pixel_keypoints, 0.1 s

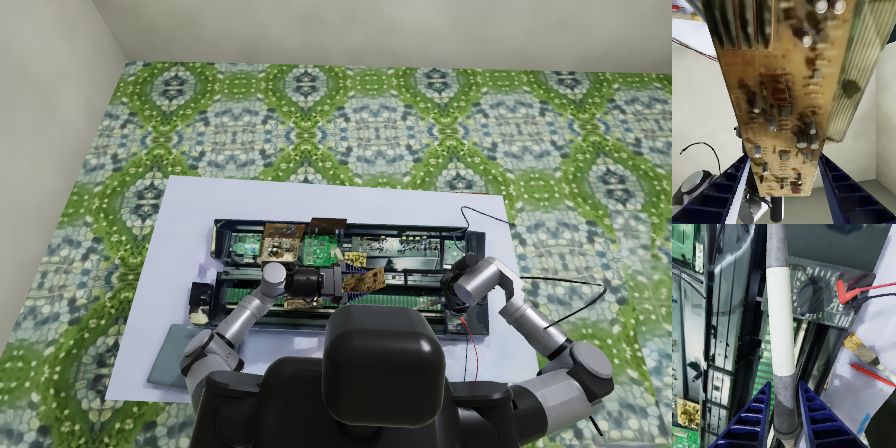R 336 239 1163, 0 34 94, 22 92 -34, 26. L 89 179 1132, 96 5 28, -6 -93 37, 62. Camera 1318, 0 -46 -89

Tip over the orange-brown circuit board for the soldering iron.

R630607495616613492618621499 L492584499529579500529598513
